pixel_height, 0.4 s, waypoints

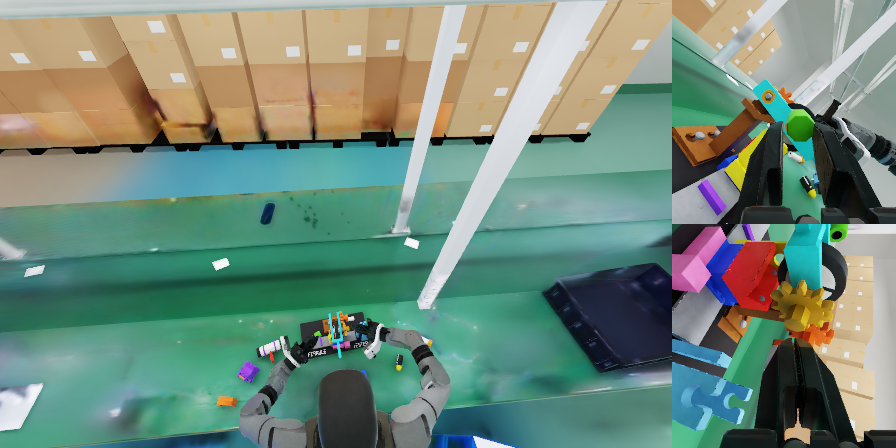R 57 1015 386, -88 33 35, -32 -94 11, 0. L -88 1006 352, 71 -27 65, 30 -71 -63, 18. Camera 1129, -1 75 66, 100 1 0

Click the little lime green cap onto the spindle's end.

R354328114 L316335119496494485482
